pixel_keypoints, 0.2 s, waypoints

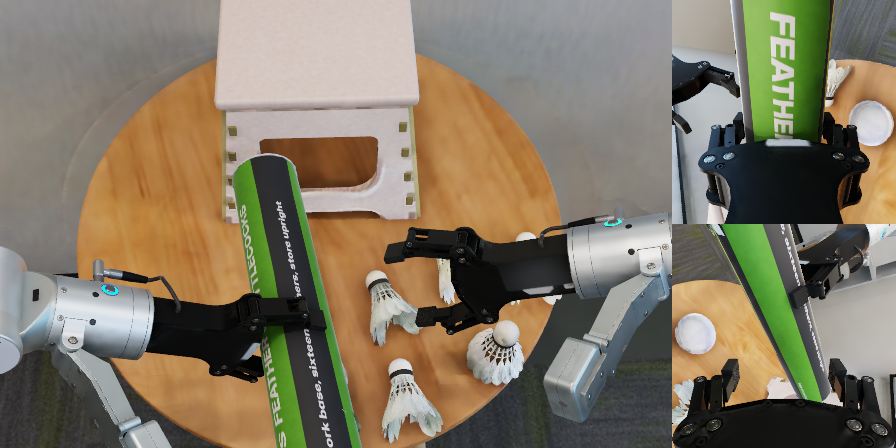R 71 53 701, -89 16 43, -39 -76 -52, 70. L -41 106 716, 85 19 48, -48 64 60, 67. Camera 859, -1 -50 -87

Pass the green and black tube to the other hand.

R727610506601676504576548511 L303668514424690500441642537
